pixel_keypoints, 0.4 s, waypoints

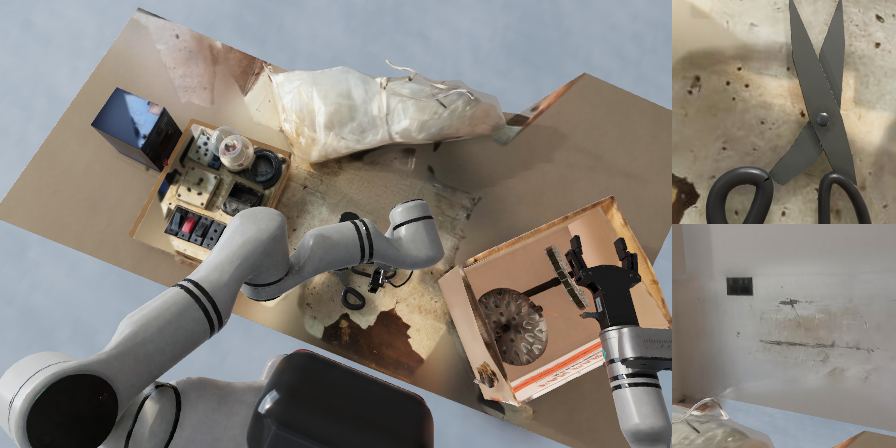R 409 36 747, 5 -86 51, 100 5 -1, 64. L 82 89 960, -8 25 96, 25 -93 26, 64. Camera 973, 0 -27 -96

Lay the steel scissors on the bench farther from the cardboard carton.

L551552506545539505535597505
